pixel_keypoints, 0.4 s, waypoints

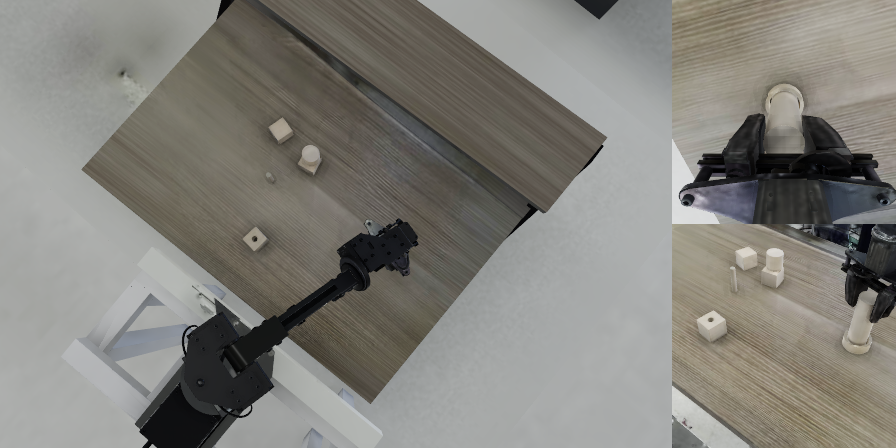R 76 43 930, 0 11 99, -60 -80 9, 28. Camera 1007, 0 -11 -99

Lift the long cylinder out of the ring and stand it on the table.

R563534472562558476548528476
